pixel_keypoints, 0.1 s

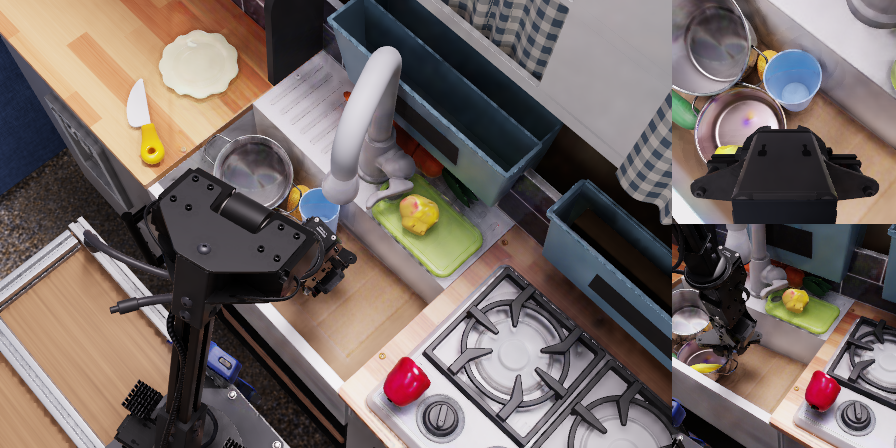R -31 32 958, -6 -4 100, 99 12 6, 23. Camera 844, 0 -40 -92

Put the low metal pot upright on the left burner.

R476556500456539500490544500
